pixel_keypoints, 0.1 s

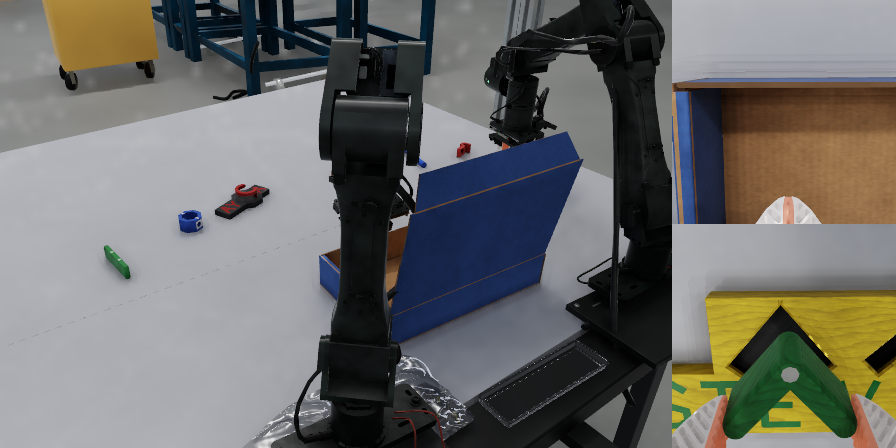R 374 -124 1312, 0 86 51, 39 46 -79, 49. L 43 34 986, -13 72 68, 86 -27 44, 0. Camera 625, 0 -86 -51

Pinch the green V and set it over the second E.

R680333500665405498682421502 L539447500532529500522534500
